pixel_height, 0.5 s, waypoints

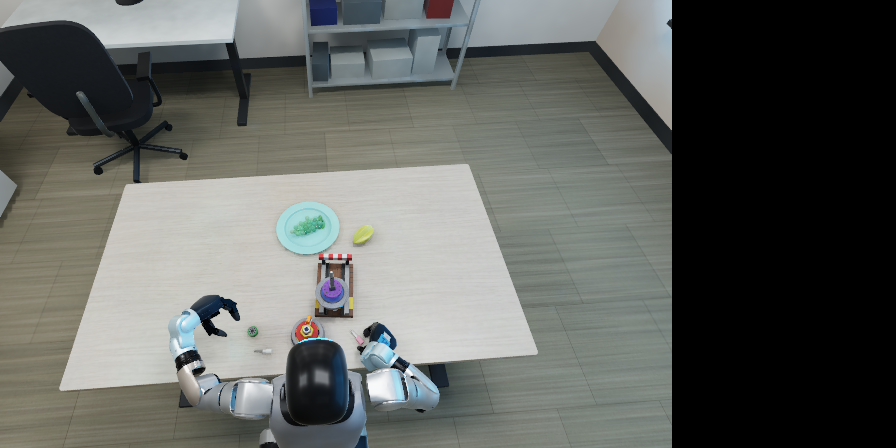R 74 1195 359, -73 61 30, 47 14 87, 37, tips -56 59 113, -53 105 120, -62 49 36. L -324 1072 371, 50 81 -32, 51 3 86, 43, tips 4 55 125, 4 107 131, 42 42 54. Camera 1215, -1 83 56, 100 1 0

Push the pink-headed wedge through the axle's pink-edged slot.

R361341007500500499497t500500500i500499500 L230325143500500500505t500501500i500499500m500500500
